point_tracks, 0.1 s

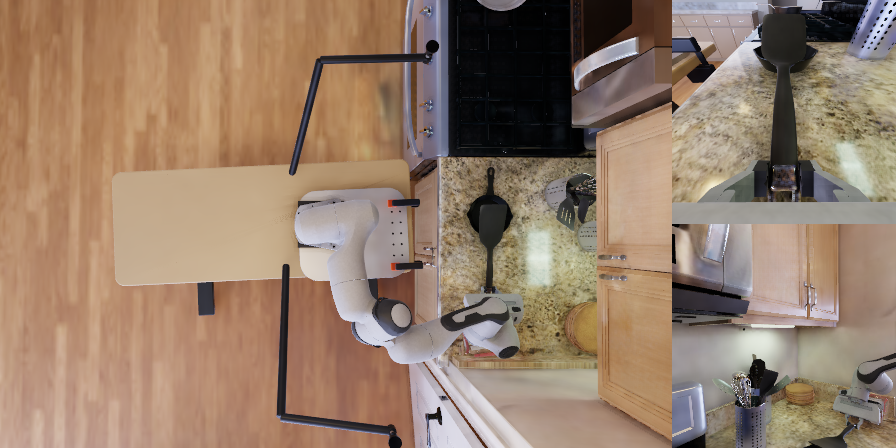R 556 238 1961, 0 -62 78, 100 0 1, 24. Camera 1995, 0 -3 -100
0: (497.0, 314.6, 1.867)
1: (483.1, 289.6, 1.961)
2: (495.3, 289.7, 1.961)

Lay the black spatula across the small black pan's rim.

0: (496.3, 314.4, 1.880)
1: (486.1, 289.8, 1.974)
2: (491.6, 289.8, 1.975)
